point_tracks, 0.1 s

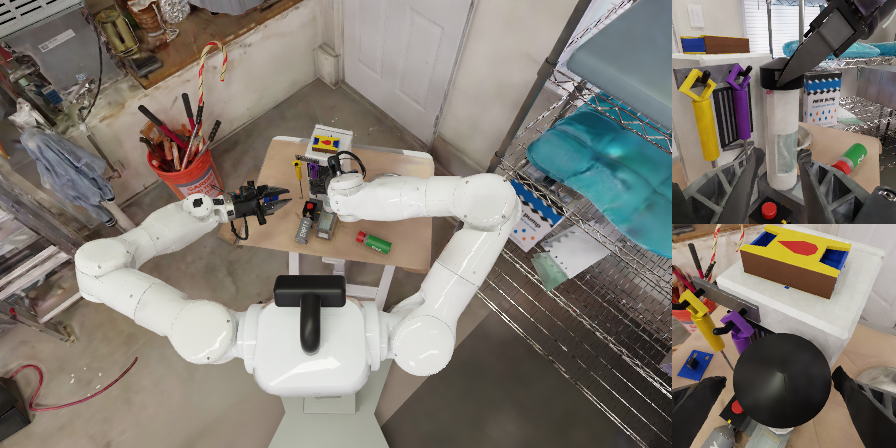R -17 -139 1150, -20 -30 93, 96 -24 13, 79. L -152 -80 1170, 93 -20 31, 33 84 -43, 31. Camera 1199, 0 -45 -89
0: (338.4, 185.2, 1.038)
1: (314.0, 180.8, 1.144)
2: (346.0, 173.3, 1.157)
10: (245.8, 205.1, 1.133)
11: (287.8, 204.6, 1.160)
12: (283.3, 190.9, 1.181)

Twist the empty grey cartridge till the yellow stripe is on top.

0: (338.4, 184.6, 1.036)
1: (313.8, 180.0, 1.141)
2: (346.0, 172.5, 1.154)
10: (245.8, 205.1, 1.133)
11: (287.9, 204.6, 1.160)
12: (283.3, 190.8, 1.181)
